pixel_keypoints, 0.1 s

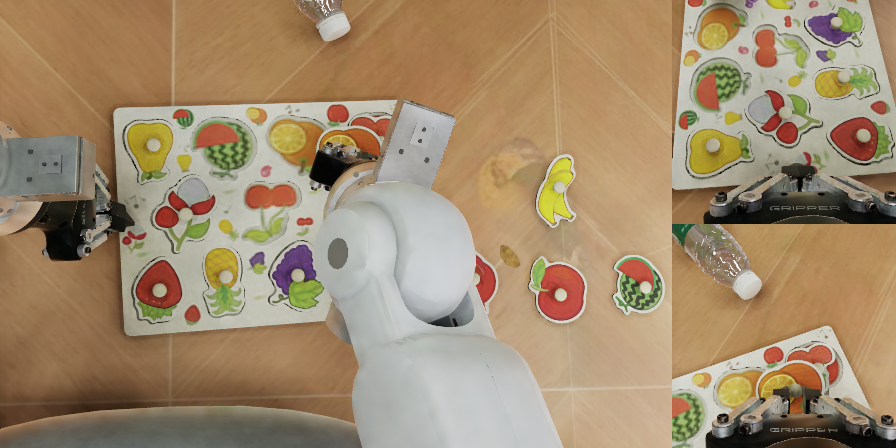R 19 -67 834, -5 -30 95, 94 30 14, 12. L -193 -1 817, 25 14 96, 1 99 -15, 0. Camera 846, 18 -15 -97

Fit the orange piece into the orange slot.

R479396486470366493495387491 L221470503292518503293487503
